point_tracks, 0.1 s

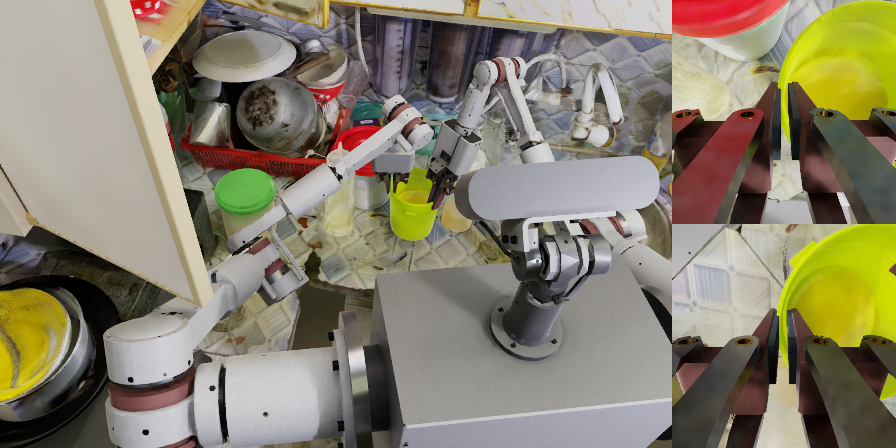R 217 -50 1269, -18 72 67, -60 -62 50, 6. L 126 -84 1299, 7 38 92, 100 3 -9, 5. Camera 1077, 0 -66 -75
0: (451.7, 158.4, 1.188)
1: (438.5, 204.9, 1.262)
2: (430.6, 198.0, 1.275)
10: (392.5, 161.4, 1.188)
11: (397.1, 186.9, 1.298)
12: (386.2, 186.6, 1.300)

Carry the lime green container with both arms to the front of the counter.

0: (442.2, 162.2, 1.160)
1: (428.5, 208.6, 1.236)
2: (422.2, 203.0, 1.246)
10: (381.4, 164.9, 1.161)
11: (385.9, 190.5, 1.271)
12: (376.9, 190.2, 1.273)
